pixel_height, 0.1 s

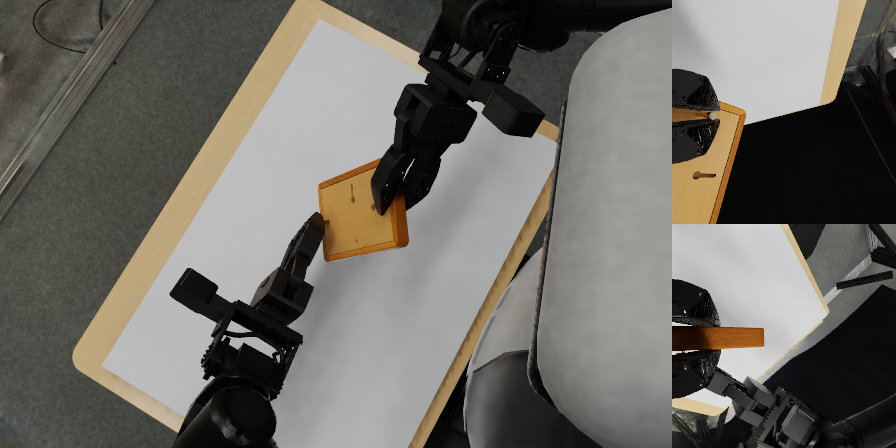R 72 770 172, -35 63 -69, -82 -56 -10, 21. L -31 862 172, 31 42 85, 46 -85 25, 6. Camera 1025, 0 98 19, 100 0 0

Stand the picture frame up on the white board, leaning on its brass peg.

R385202272502498483479 L320220162501498481494
